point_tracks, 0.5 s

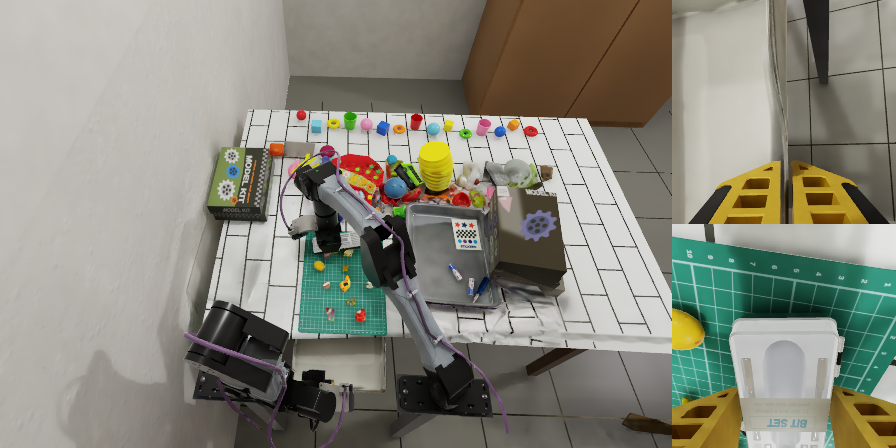R -18 50 1069, 6 65 76, -12 -75 65, 46. L -13 409 949, 52 29 81, -4 95 -31, 2. Camera 946, 1 -55 -83
0: (325.8, 212.9, 0.978)
1: (330.8, 251.6, 1.048)
2: (328.2, 233.0, 1.090)
10: (302.1, 394.7, 0.852)
11: (330.7, 396.3, 0.946)
12: (331.1, 386.5, 0.953)

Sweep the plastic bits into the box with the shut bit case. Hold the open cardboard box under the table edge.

0: (322.6, 219.1, 0.977)
1: (322.7, 248.5, 1.067)
2: (321.7, 242.5, 1.079)
10: (302.1, 394.7, 0.852)
11: (330.7, 396.1, 0.946)
12: (331.1, 386.7, 0.952)
